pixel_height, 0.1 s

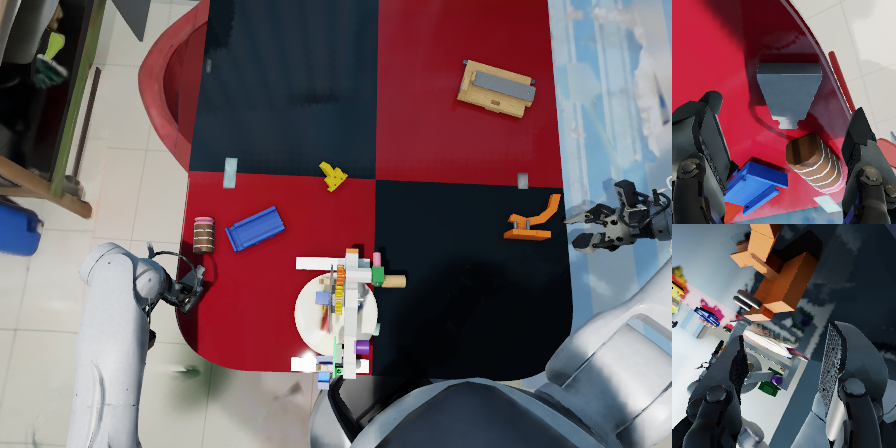R 509 910 192, -66 75 4, 46 45 -77, 49. L -342 926 69, 0 100 -1, -87 1 50, 74. Camera 994, 0 97 22, 100 0 0

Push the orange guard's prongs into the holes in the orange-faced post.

R574234078493508502501 L178289068500500500501
